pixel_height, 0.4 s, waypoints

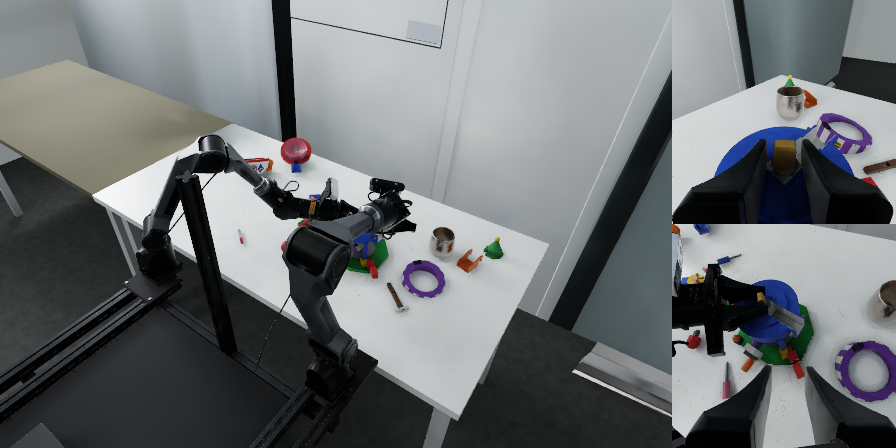R 113 729 884, -2 76 65, 98 15 -16, 26. L 72 813 1025, 97 23 5, 5 1 -100, 29. Camera 948, 0 63 77, 100 -1 0

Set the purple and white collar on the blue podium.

R379226218 L349213150500499500499
